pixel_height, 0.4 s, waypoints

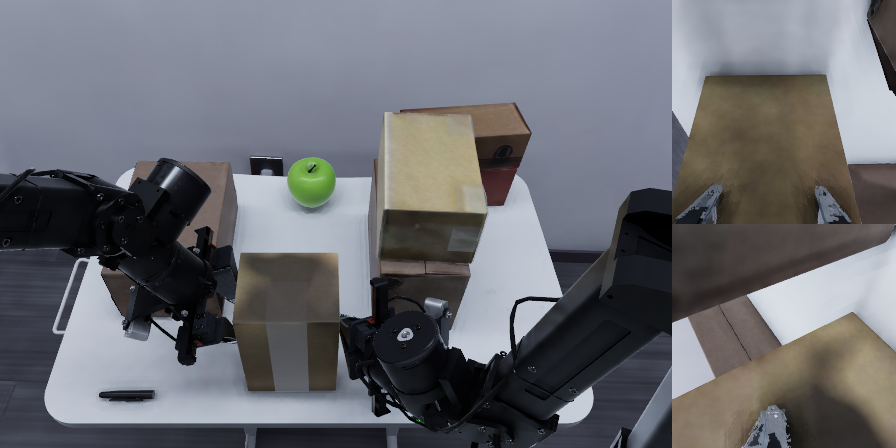R 25 600 349, -48 47 74, 3 85 -52, 0. L -108 593 350, 45 89 6, -2 -5 100, 44. Camera 698, 2 76 65, 100 -2 0

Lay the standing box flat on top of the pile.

R326321116498489509500 L252312125499505487501
